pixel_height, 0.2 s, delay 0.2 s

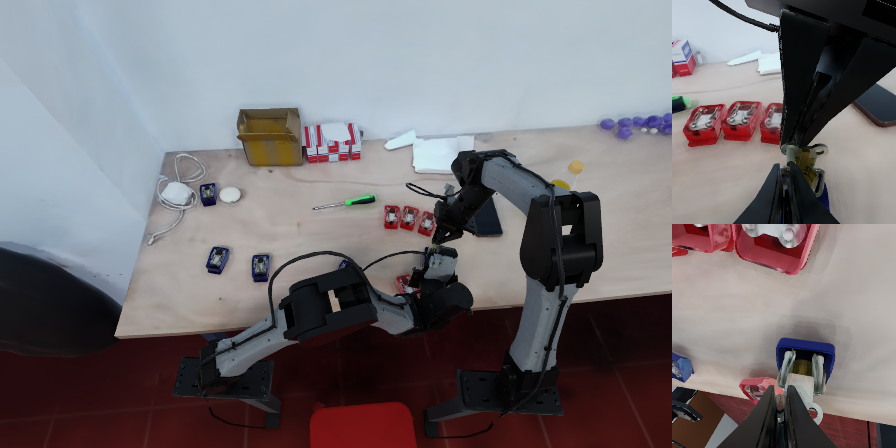R 249 774 439, -37 90 -22, 92 32 -24, 8. L 233 781 400, 19 19 96, 98 3 -20, 7. Camera 849, -1 85 53, 100 1 0

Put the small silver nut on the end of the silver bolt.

R437239074500500500492 L433253075500501499493
